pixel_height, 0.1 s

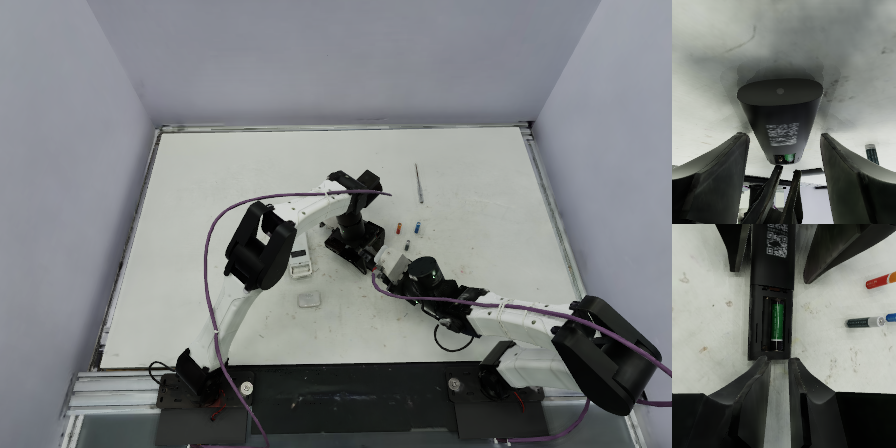R 140 918 412, -45 61 65, 58 -35 73, 13. L 70 935 471, 18 97 -15, 64 0 77, 62. Camera 950, -1 85 52, 100 2 0

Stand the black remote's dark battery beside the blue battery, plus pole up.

R396271051510498507499 L370260015500500500501
